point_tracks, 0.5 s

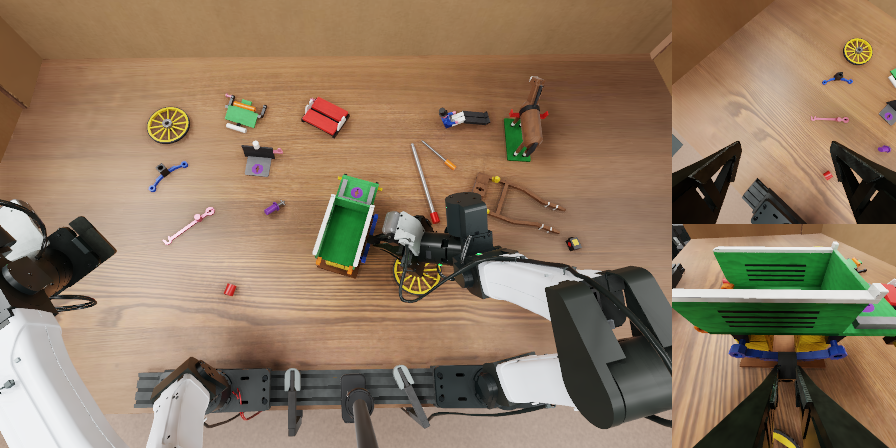R 87 37 756, -82 -6 57, 29 -91 31, 18. L -402 52 575, -35 -9 93, 74 -63 21, 92. Camera 791, 0 -32 -95
0: (439.3, 248.7, 0.687)
1: (377.8, 251.4, 0.750)
2: (382.7, 233.8, 0.762)
10: (37.7, 275.9, 0.463)
11: (101.0, 234.7, 0.587)
12: (34.3, 283.3, 0.563)

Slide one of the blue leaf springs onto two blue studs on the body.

0: (436.3, 247.7, 0.688)
1: (376.4, 246.3, 0.754)
2: (379.0, 237.0, 0.761)
10: (37.7, 275.8, 0.463)
11: (100.9, 234.6, 0.587)
12: (34.3, 283.2, 0.563)
